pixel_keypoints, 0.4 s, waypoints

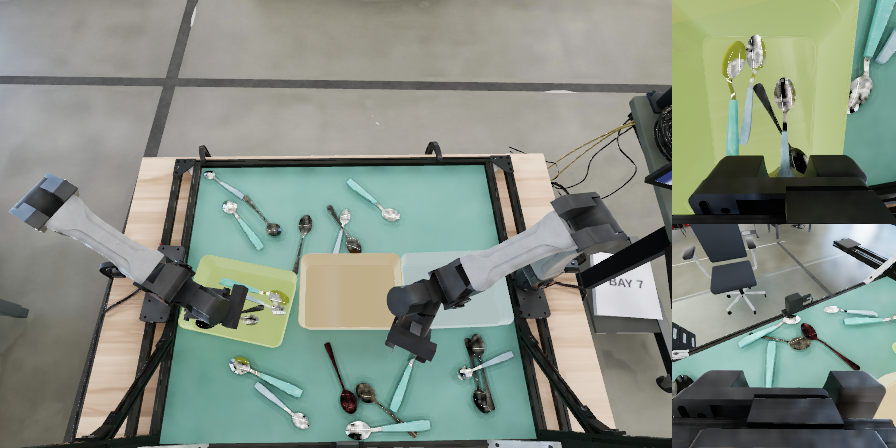R 149 291 906, -30 90 33, -90 -38 21, 37. L -319 214 987, 20 44 87, -19 89 -40, 12. Camera 1019, -1 -42 -91

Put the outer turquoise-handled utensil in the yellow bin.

R601636510591709508571695506 L346608500371634503373622498
